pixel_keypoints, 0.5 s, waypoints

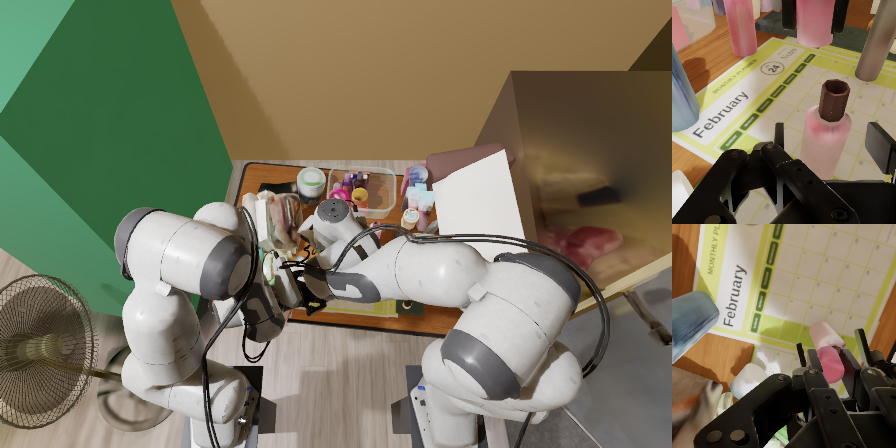R -13 132 1144, -2 47 88, 17 87 -46, 21. L -25 191 1212, 82 -14 55, 41 81 -42, 65. Camera 1207, 1 -47 -88

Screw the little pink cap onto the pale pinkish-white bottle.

R492550483491569481494579489 L458606500497609502487577498
